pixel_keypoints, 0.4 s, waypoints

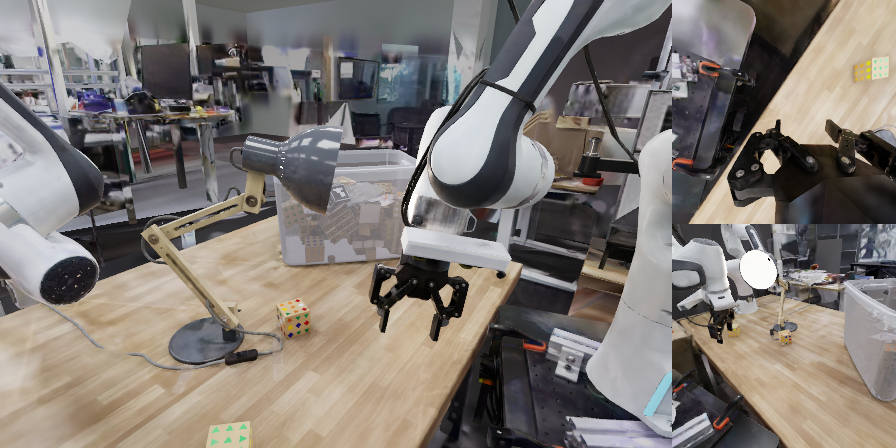R 113 171 589, -18 97 17, -98 -17 -5, 78. Camera 505, 1 -94 -35

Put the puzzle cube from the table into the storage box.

R577525684584629650535608675
